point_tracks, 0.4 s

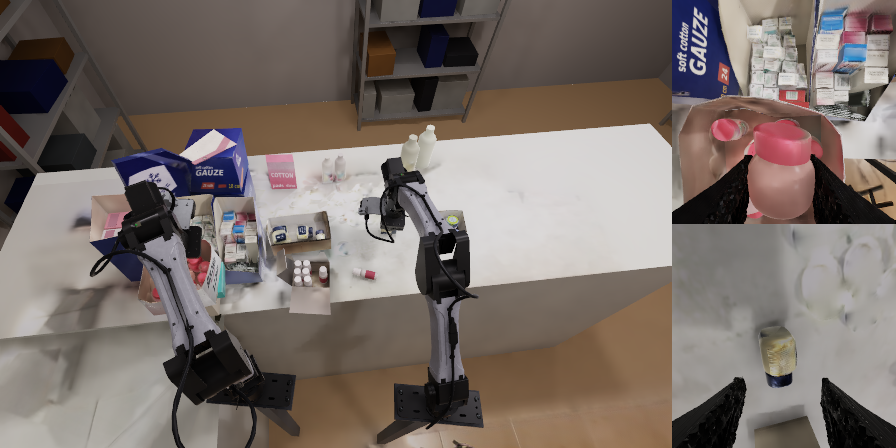R 165 -10 1095, 0 36 93, 10 -93 36, 55. L -348 51 823, -16 17 97, 99 1 16, 41. Camera 967, 1 -57 -82
0: (395.9, 205.0, 0.983)
1: (389.1, 232.3, 1.081)
2: (390.2, 209.7, 1.108)
10: (170.2, 239.8, 0.706)
11: (199.3, 246.2, 0.828)
12: (171.6, 246.3, 0.818)

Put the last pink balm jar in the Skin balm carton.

0: (394.4, 207.2, 1.000)
1: (388.3, 235.0, 1.096)
2: (388.9, 212.6, 1.125)
10: (171.2, 240.8, 0.723)
11: (191.6, 249.9, 0.840)
12: (182.7, 250.0, 0.838)
